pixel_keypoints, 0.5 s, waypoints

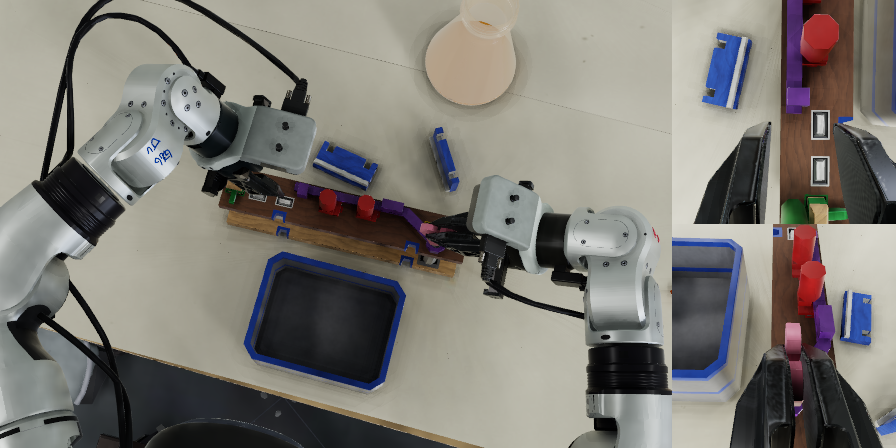R 98 7 813, -84 -7 54, 24 -94 26, 6. L -55 -47 839, 48 35 80, -26 93 -26, 28. Camera 918, 0 -25 -97

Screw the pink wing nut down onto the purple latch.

R726527500601525500604497499 L394367536456480531469409532
